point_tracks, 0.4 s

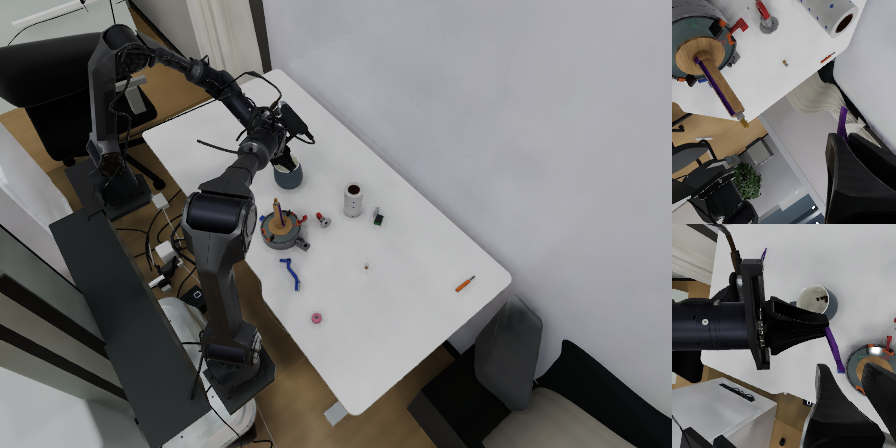R -152 -183 1046, -9 -6 99, 68 73 10, 27. L -154 -201 1140, 66 74 13, 74 -61 -28, 7. Camera 1095, 0 -55 -84
0: (271.3, 143.1, 0.926)
1: (267.6, 142.3, 1.043)
2: (280.9, 156.7, 1.048)
10: (247.7, 114.9, 1.124)
11: (282.1, 146.0, 1.136)
12: (275.1, 152.6, 1.144)

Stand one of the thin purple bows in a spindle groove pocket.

0: (271.3, 142.7, 0.926)
1: (267.4, 141.9, 1.043)
2: (280.8, 156.3, 1.048)
10: (246.9, 112.2, 1.117)
11: (281.1, 143.6, 1.127)
12: (276.0, 148.7, 1.133)
